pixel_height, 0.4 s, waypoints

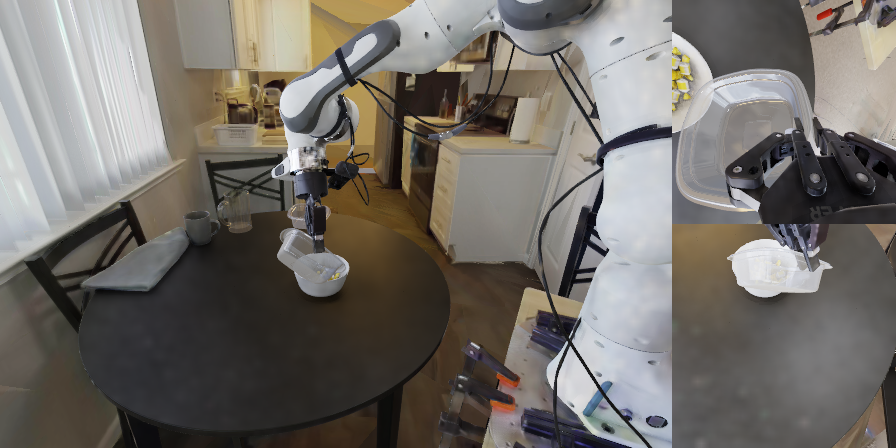R -36 348 652, 13 87 -48, 23 -49 -84, 18. Camera 578, 0 41 91, 100 -1 0

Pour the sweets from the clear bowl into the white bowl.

R307296169559483468483
